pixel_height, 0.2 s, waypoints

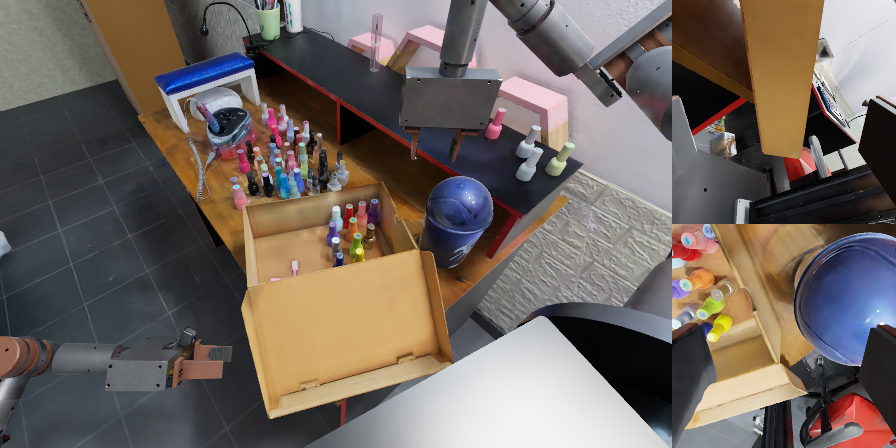R 183 376 495, 1 100 -7, 99 -2 -10, 64. L -205 580 176, 99 15 3, 14 -81 -56, 72. Base. Head -25 50. Camera 659, 0 77 64, 100 0 0

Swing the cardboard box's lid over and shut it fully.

R457143296500500500506 L220361079500499502501 B500500500 E502499
